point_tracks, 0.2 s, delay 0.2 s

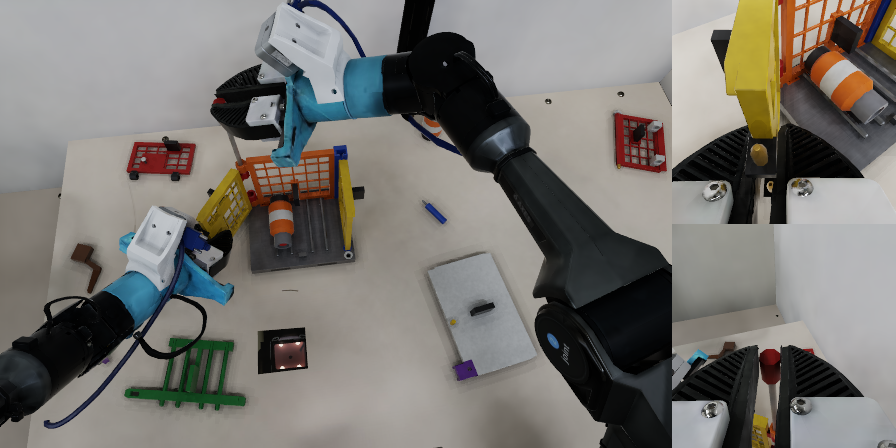R -124 -136 529, -93 1 37, 15 -90 41, 13. L -173 17 680, 39 -42 82, 88 43 -20, 8. Camera 686, 0 -42 -91
0: (323.9, 92.7, 0.485)
1: (223.1, 116.5, 0.523)
2: (230.4, 93.1, 0.536)
10: (159.8, 278.0, 0.581)
11: (225.2, 240.1, 0.677)
12: (209.3, 231.9, 0.683)

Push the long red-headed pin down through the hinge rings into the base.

0: (323.5, 101.4, 0.497)
1: (226.5, 119.4, 0.537)
2: (230.7, 105.6, 0.546)
10: (159.8, 278.2, 0.581)
11: (222.8, 239.1, 0.678)
12: (211.4, 233.2, 0.682)
